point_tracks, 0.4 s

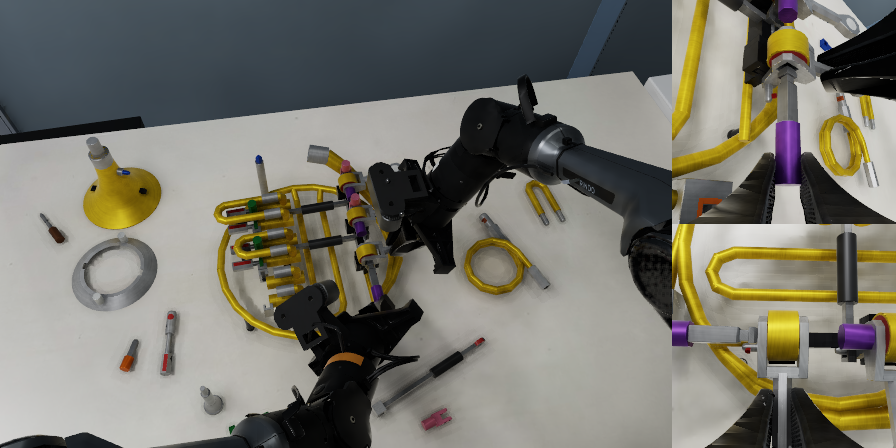R 83 26 739, -39 57 72, -20 -82 54, 9. L 55 107 700, 36 -38 85, 69 -51 -52, 14. Camera 736, 0 -55 -83
0: (445.9, 188.8, 0.653)
1: (400.7, 253.0, 0.731)
2: (395.1, 234.6, 0.747)
10: (347.2, 364.6, 0.597)
11: (389.5, 302.8, 0.691)
12: (370.1, 314.2, 0.708)

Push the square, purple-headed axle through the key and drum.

0: (446.1, 188.8, 0.653)
1: (400.0, 250.0, 0.734)
2: (396.2, 237.5, 0.745)
10: (347.2, 362.6, 0.598)
11: (385.3, 303.2, 0.695)
12: (373.8, 309.9, 0.705)
